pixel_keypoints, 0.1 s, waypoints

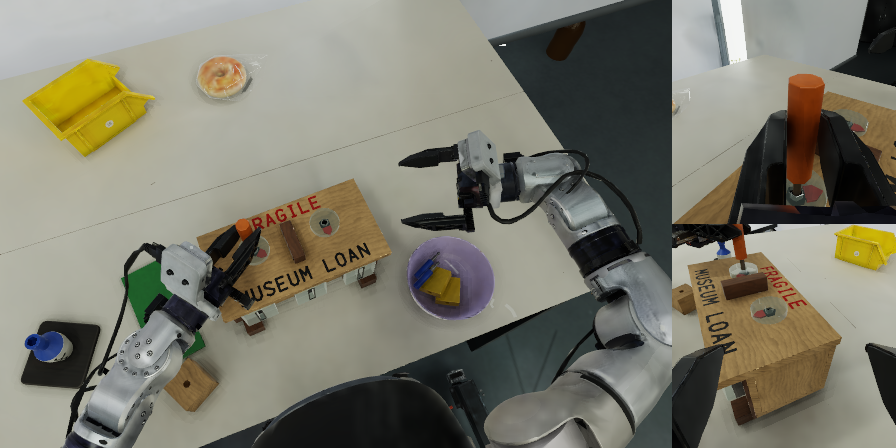R 96 -42 575, -97 8 22, 2 -91 42, 82. L -110 10 546, 54 -76 36, 84 49 -22, 15. Camera 688, 0 -42 -91

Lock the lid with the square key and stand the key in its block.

R668438501574507499571401502 L330605518417520501407504499
